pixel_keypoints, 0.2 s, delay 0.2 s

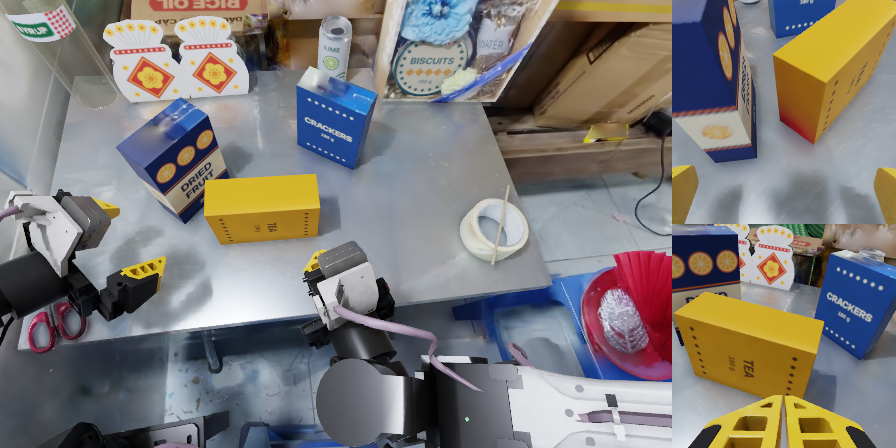R -16 44 424, -39 -73 55, 91 -38 15, 0. L -255 18 440, 54 -39 74, 73 65 -19, 91. Camera 551, 9 -41 -91

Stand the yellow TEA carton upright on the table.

R532695466485548458501541461 L214565405351583479303465457
